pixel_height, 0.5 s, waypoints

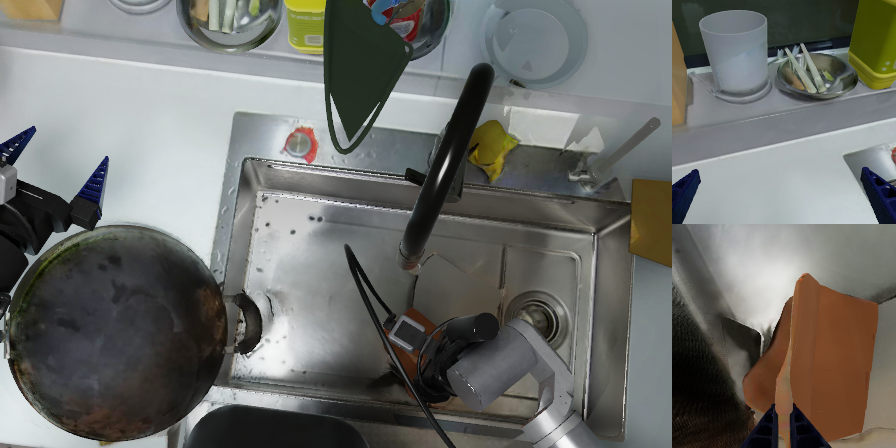R 144 1351 52, -29 96 5, 54 12 84, 9. L -343 1024 313, 38 29 88, 92 -2 -39, 103. Camera 1448, 0 98 20, 100 0 0

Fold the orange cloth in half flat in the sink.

R423368083498500501491
